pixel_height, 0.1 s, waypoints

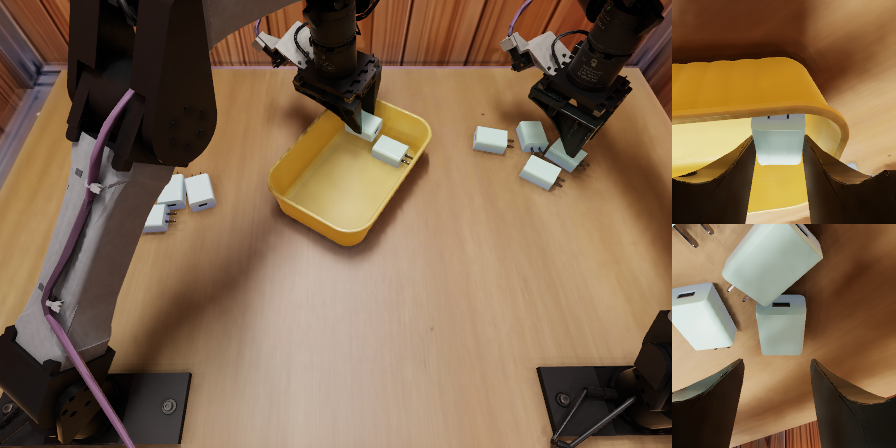R 369 452 423, 1 100 0, 72 -1 69, 50. L 40 449 461, 8 99 12, 52 -14 84, 35. Camera 504, 1 86 51, 100 -1 0

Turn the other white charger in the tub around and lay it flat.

R578139052500500500499 L357126035500499504487
